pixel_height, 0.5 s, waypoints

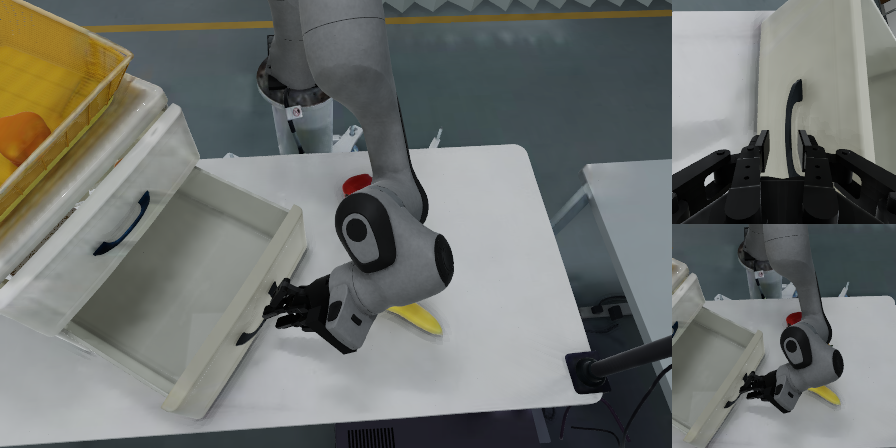R -97 755 218, -76 65 -5, -63 -70 33, 27. Camera 862, 0 88 47, 100 -1 0

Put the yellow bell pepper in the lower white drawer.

R350273128474555472558
